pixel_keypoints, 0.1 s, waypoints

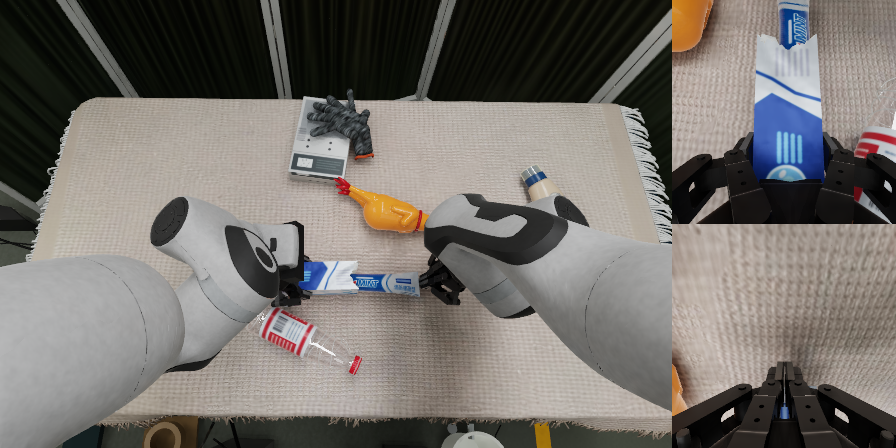R 178 112 820, -40 37 84, 3 92 -39, 1. L -60 101 789, 45 32 83, 3 93 -37, 52. Camera 844, 1 -37 -93

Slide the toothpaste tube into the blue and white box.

R596558473558576476560588479 L432557499469594508470569489
